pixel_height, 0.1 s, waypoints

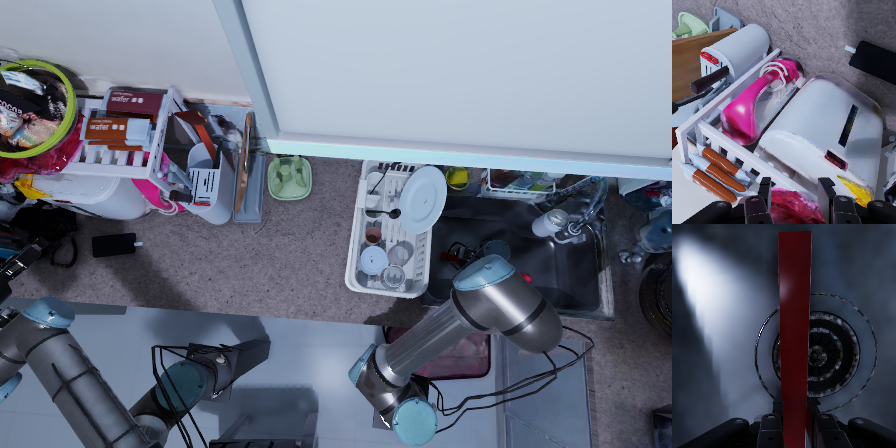R 539 1447 192, 14 99 0, 30 -5 95, 21. L -680 839 152, 11 62 77, -85 46 -25, 41. Camera 1472, 0 97 24, 100 0 0

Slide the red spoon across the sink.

R475270017499505500480 L035247633500501500499
